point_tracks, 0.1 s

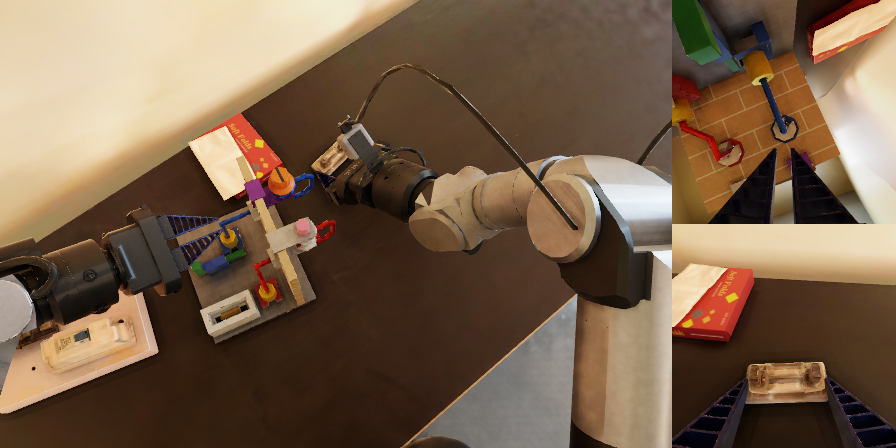R -5 -117 896, -63 -38 68, 69 -68 25, 73. L -178 5 717, 71 -34 62, -38 -92 -6, 16. Camera 810, 0 -35 -94
0: (378.3, 181.0, 0.815)
1: (315.4, 176.4, 0.885)
2: (350.7, 143.4, 0.908)
10: (134.7, 258.6, 0.643)
11: (209.0, 215.7, 0.716)
12: (218.9, 238.5, 0.718)

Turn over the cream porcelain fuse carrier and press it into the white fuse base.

0: (378.4, 181.0, 0.815)
1: (323.3, 169.1, 0.890)
2: (343.1, 150.6, 0.903)
10: (134.6, 258.6, 0.644)
11: (209.0, 215.9, 0.716)
12: (218.8, 238.3, 0.719)
